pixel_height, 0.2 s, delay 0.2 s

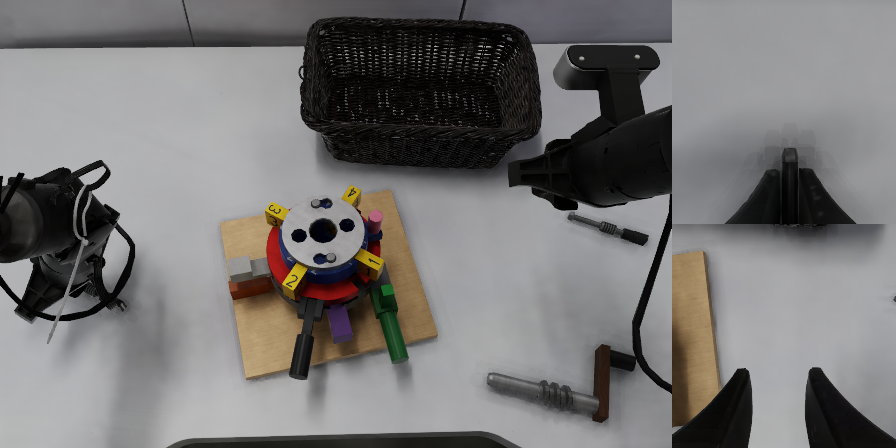R 203 483 322, -15 89 43, 99 10 13, 25. L -302 676 313, -35 92 17, 47 1 88, 6. Camera 698, 1 87 50, 100 -1 0

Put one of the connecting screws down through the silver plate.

R494136271503519516499 L063234090504527507494
